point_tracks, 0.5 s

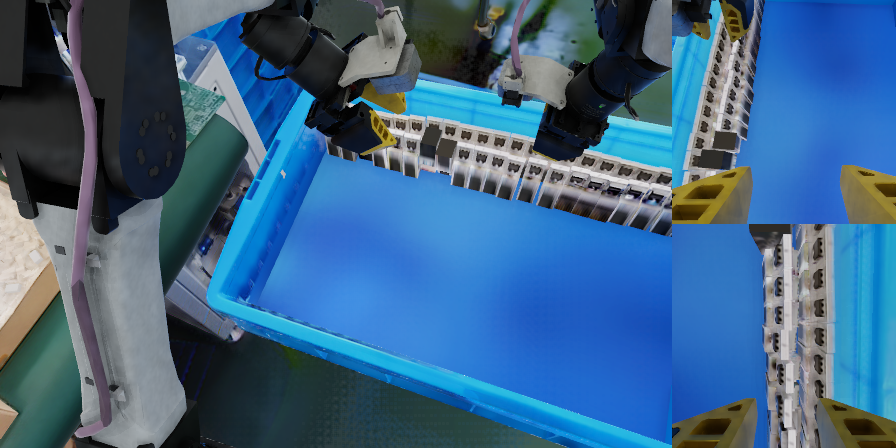R 273 -117 677, -16 28 95, 36 -88 32, 30. L 63 -117 604, 76 46 45, -28 87 -41, 46. Camera 745, -14 -45 -88
0: (606.0, 84.7, 0.563)
1: (541.7, 149.8, 0.669)
2: (550.8, 118.0, 0.685)
10: (309.6, 59.7, 0.549)
11: (383.9, 145.4, 0.590)
12: (397.3, 100.9, 0.617)

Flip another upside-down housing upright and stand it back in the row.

0: (650.5, 69.3, 0.481)
1: (568.6, 145.7, 0.587)
2: (578.4, 108.9, 0.603)
10: (326.8, 59.7, 0.558)
11: (391.4, 150.5, 0.606)
12: (406.7, 96.6, 0.638)
